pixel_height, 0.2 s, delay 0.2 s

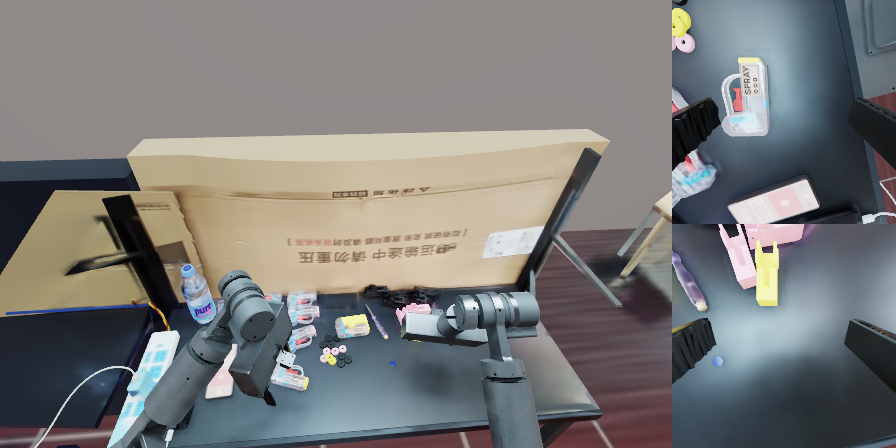R 242 720 468, 6 91 42, 99 0 -13, 96. L -123 720 366, 16 99 -4, -26 0 -97, 96. Base. Camera 806, 0 61 80, 100 -1 0

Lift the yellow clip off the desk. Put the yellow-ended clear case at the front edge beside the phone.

R430339087500500500501 L280378086500500500500 B519506499
